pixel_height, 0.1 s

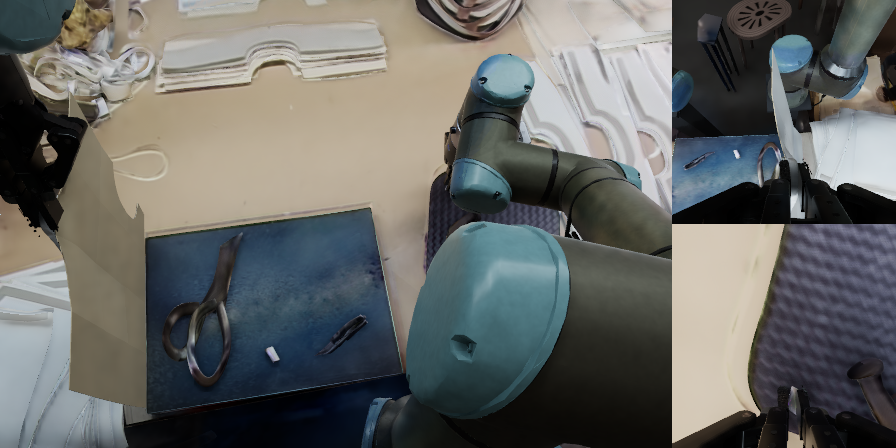R 212 869 404, 0 100 0, 18 0 -98, 9. L -262 434 176, 4 90 -44, -100 0 -10, 9. Camera 899, 0 94 35, 100 0 0

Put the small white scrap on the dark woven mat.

R451186020500500500491 L043210466500500500491
